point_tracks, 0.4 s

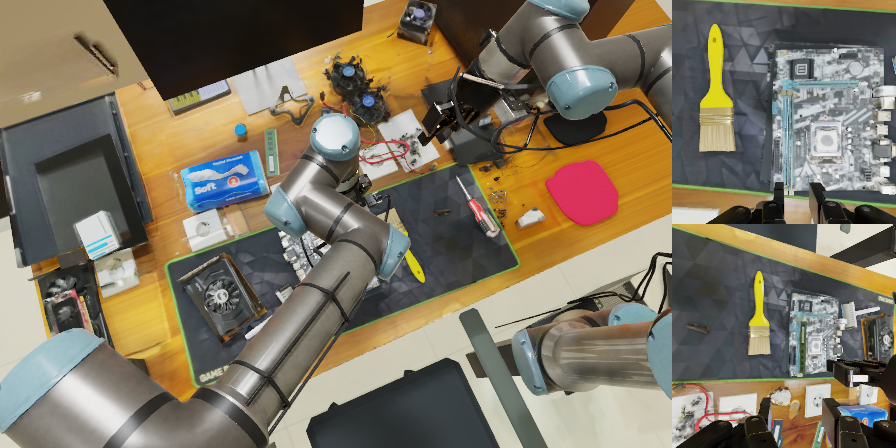R 184 -164 892, -44 48 76, -79 21 -58, 45. L 9 -36 1006, 3 32 95, -91 41 -11, 24. Camera 1082, 0 -33 -95
0: (474.8, 93.5, 0.800)
1: (444.2, 135.7, 0.911)
2: (421.2, 139.2, 0.873)
10: (339.1, 184.9, 0.892)
11: (330.9, 211.3, 1.003)
12: (349.6, 202.9, 1.008)

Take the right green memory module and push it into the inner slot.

0: (474.9, 93.4, 0.800)
1: (444.4, 135.6, 0.911)
2: (421.2, 139.1, 0.872)
10: (338.5, 182.8, 0.888)
11: (330.5, 209.4, 0.999)
12: (349.1, 201.0, 1.004)
